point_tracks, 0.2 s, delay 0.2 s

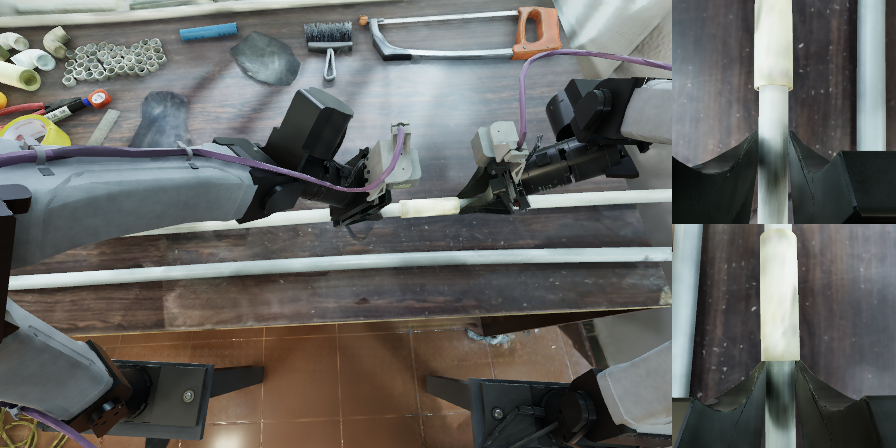R 205 -34 547, -81 26 53, -6 -93 36, 21. L 66 -24 545, 81 16 56, 6 93 -36, 21. Camera 540, -3 -37 -93
0: (548.5, 178.4, 0.483)
1: (466.0, 214.7, 0.539)
2: (461.0, 191.5, 0.554)
10: (313.8, 192.7, 0.478)
11: (378.7, 220.7, 0.538)
12: (376.1, 197.2, 0.552)

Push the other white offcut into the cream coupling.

0: (544.2, 184.2, 0.487)
1: (463.1, 215.8, 0.551)
2: (460.6, 204.7, 0.559)
10: (324.1, 198.7, 0.488)
11: (385.5, 220.8, 0.551)
12: (384.2, 209.6, 0.559)
